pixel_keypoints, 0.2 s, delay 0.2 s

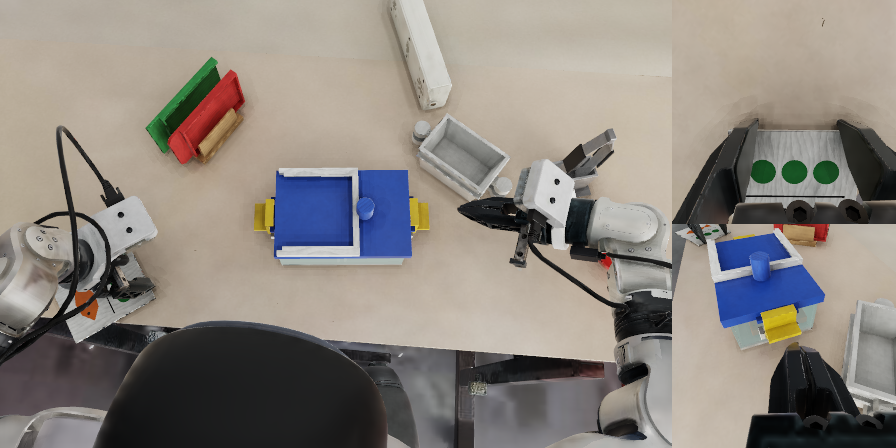R 153 -16 635, -84 -12 53, 31 -91 28, 0. L -246 51 686, 29 11 95, 52 82 -25, 54. Camera 682, 0 -30 -95

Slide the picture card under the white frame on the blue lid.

R742498500629491500634468500 L220566498309605499277531499
